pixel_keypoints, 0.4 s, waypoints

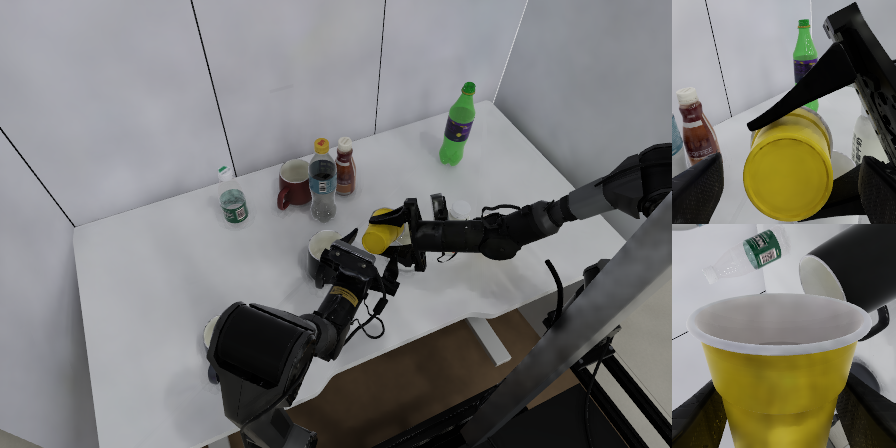R 84 21 901, -90 0 44, 21 88 43, 59. L 70 38 870, 43 -65 63, 89 41 -19, 76. Camera 921, 0 -59 -81

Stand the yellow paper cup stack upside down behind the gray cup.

R606518500540491502547541499 L511602500555541503521519497
